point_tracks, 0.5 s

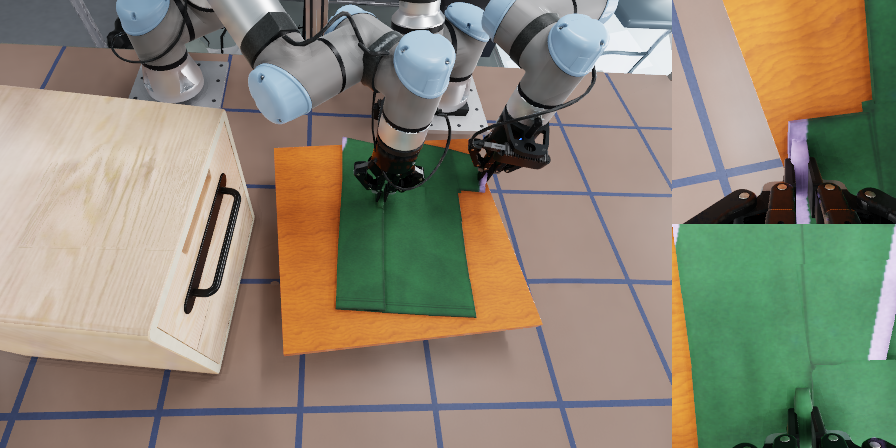R 92 -59 710, -7 49 87, 100 8 4, 12. L 321 -107 760, -6 49 87, -98 -20 5, 12. Camera 713, 6 -48 -87
0: (394.4, 155.6, 0.605)
1: (373.8, 194.2, 0.709)
2: (389.3, 195.5, 0.710)
10: (512.2, 135.1, 0.656)
11: (477.4, 173.1, 0.761)
12: (492.0, 176.0, 0.759)

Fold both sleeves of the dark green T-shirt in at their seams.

0: (393.8, 136.6, 0.566)
1: (375.2, 180.6, 0.670)
2: (385.6, 181.5, 0.671)
10: (517.6, 122.9, 0.613)
11: (483.1, 161.4, 0.723)
12: (492.8, 163.1, 0.722)
